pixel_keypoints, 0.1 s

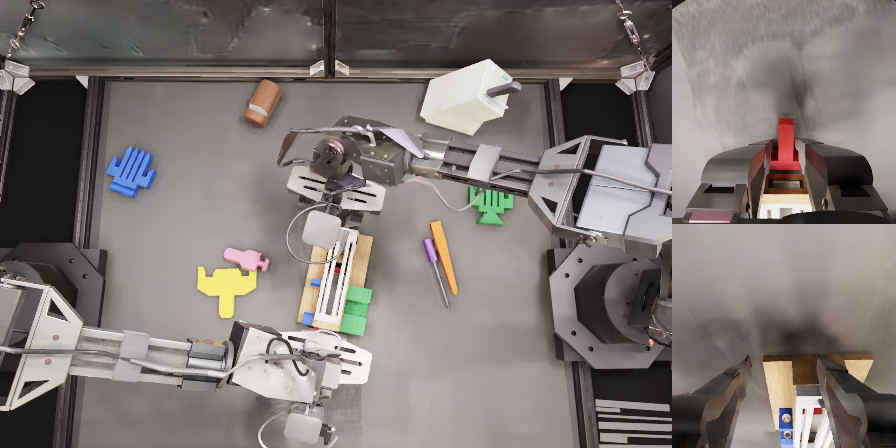R -10 -9 757, -11 52 85, 97 24 -2, 53. L -21 196 720, 0 14 99, -98 -20 2, 18. Camera 769, 2 -18 -98

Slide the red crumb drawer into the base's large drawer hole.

R502429500474485500515500500 L487679502479662502499668502
